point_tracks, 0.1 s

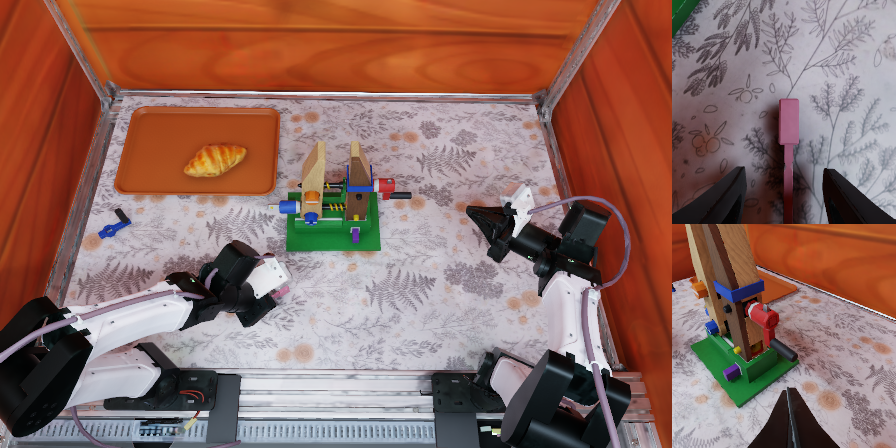R 251 -22 867, -73 -47 50, 67 -64 38, 0. L -139 149 971, 41 15 90, 55 75 -38, 40. Camera 957, 3 -48 -88
0: (533.9, 243.7, 0.808)
1: (469.5, 215.3, 0.864)
2: (475.6, 208.5, 0.871)
10: (232.9, 295.2, 0.863)
11: (275.4, 308.1, 0.960)
12: (261.1, 284.8, 0.982)

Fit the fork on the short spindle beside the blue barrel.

0: (533.9, 243.8, 0.808)
1: (469.5, 215.3, 0.864)
2: (475.6, 208.4, 0.871)
10: (232.2, 298.1, 0.869)
11: (273.7, 311.2, 0.966)
12: (259.8, 288.5, 0.988)
